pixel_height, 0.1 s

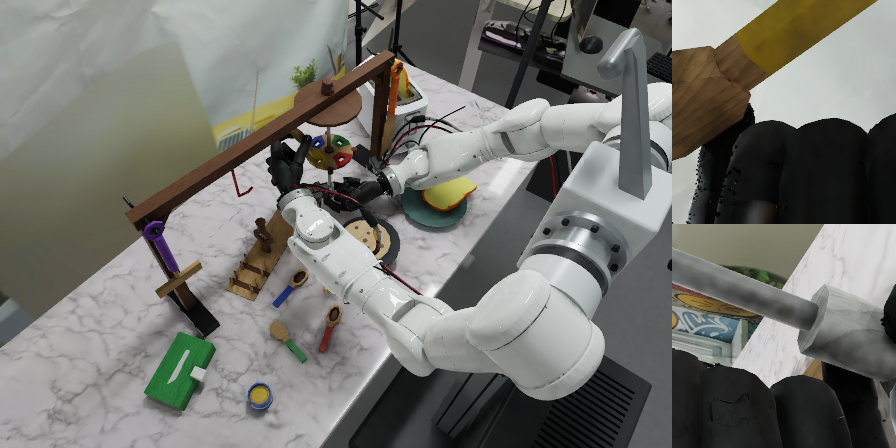R -22 1003 845, -75 48 45, 57 13 81, 20, tips 22 -138 206, 32 -152 190, 12 -122 113, 25 -126 115, 25 -115 98. L -87 771 809, 47 -48 74, -71 30 64, 28, tips -14 147 191, -3 174 194, -8 130 109, -4 126 98, 9 126 85. Camera 1052, 0 81 59, 100 0 0

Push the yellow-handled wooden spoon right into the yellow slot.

R330191050500500500480t500500500i500499501m500500500r500500500 L302137283497499510472t500500500i500500500
